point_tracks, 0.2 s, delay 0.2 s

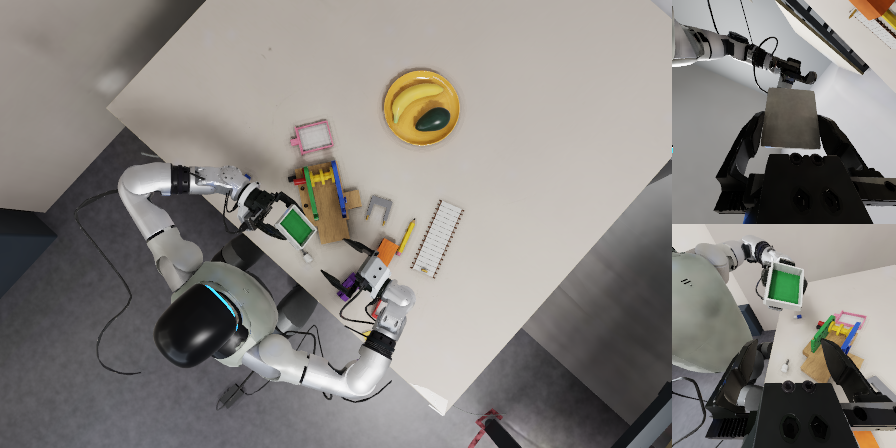R 0 73 1121, -82 -52 23, 57 -78 25, 82. L -96 3 1099, 82 56 -8, 53 -71 47, 67. Camera 1327, 0 -4 -100
0: (381.2, 286.7, 1.092)
1: (322.7, 275.4, 1.108)
2: (348.8, 238.9, 1.133)
10: (247.6, 194.6, 1.108)
11: (303.2, 211.3, 1.119)
12: (280.7, 239.5, 1.078)

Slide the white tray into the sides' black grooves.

0: (369.0, 288.6, 1.103)
1: (311.7, 273.8, 1.089)
2: (337.9, 239.1, 1.131)
10: (246.7, 195.4, 1.108)
11: (296.5, 219.8, 1.112)
12: (284.6, 234.5, 1.092)
